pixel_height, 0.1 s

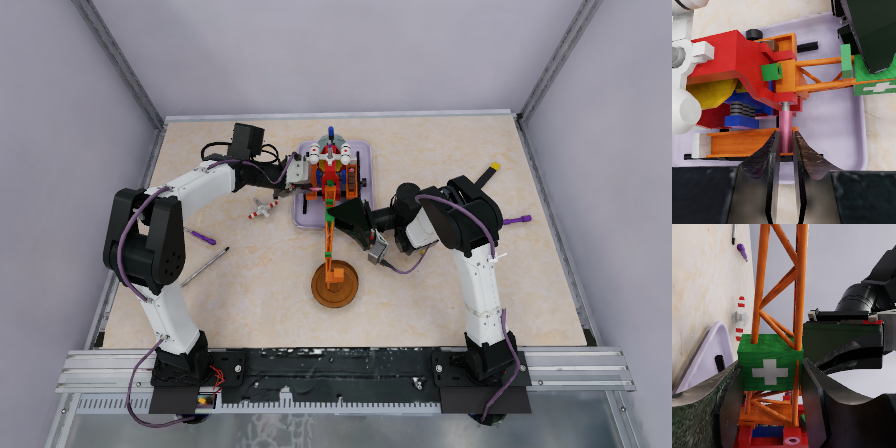R -27 777 452, -97 -1 -25, 1 -100 0, 44. L -88 746 526, 86 48 14, -3 32 -95, 10. Camera 855, -2 87 49, 100 2 0

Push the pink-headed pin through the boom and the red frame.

R333219078500500500456 L311188108499501500490
